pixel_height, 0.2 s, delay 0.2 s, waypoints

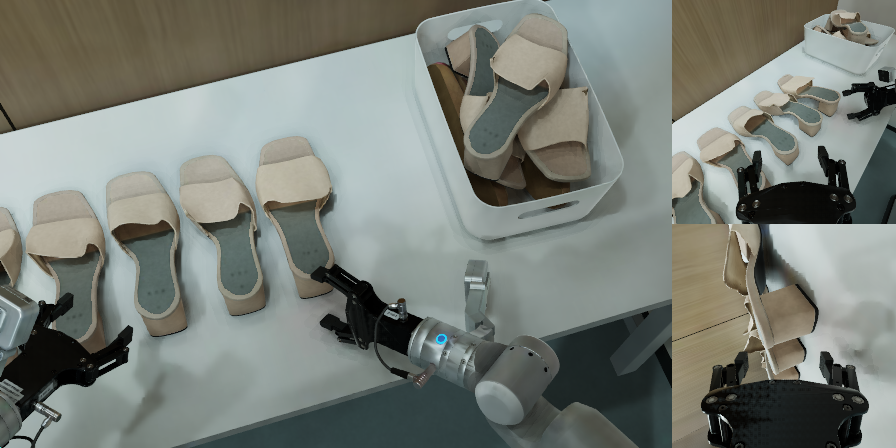R -8 997 394, -78 37 50, 13 89 -44, 70. L -256 869 318, 42 46 78, 88 0 -48, 70. Camera 1055, 0 89 45, 100 0 0

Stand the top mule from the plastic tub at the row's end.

R327295086502500503501 L092324185500500499501
